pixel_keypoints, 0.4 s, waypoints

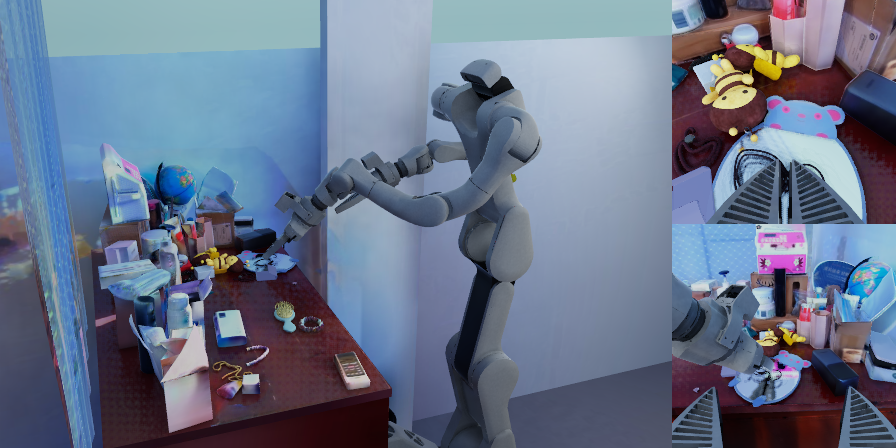R -14 -65 2180, -88 45 -16, -32 -31 89, 118. L -215 96 2120, -66 66 37, 17 -34 92, 9. Camera 853, 0 -94 -34

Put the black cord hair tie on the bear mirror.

L456512501432547499431551503
